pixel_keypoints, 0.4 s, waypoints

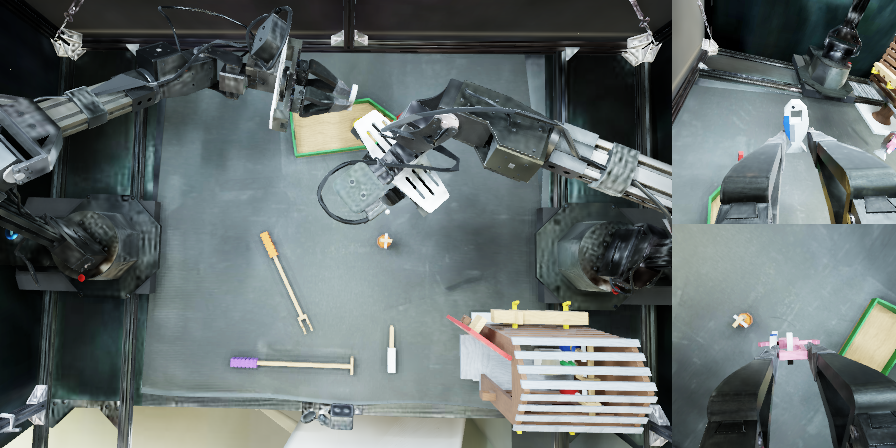R 57 -51 640, -31 34 89, -63 -77 7, 20. L 16 -199 670, 98 17 10, -12 92 -37, 16. Camera 870, -2 -7 -100

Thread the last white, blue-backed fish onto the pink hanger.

R575392500542457501533442499 L436286494511316496512300486
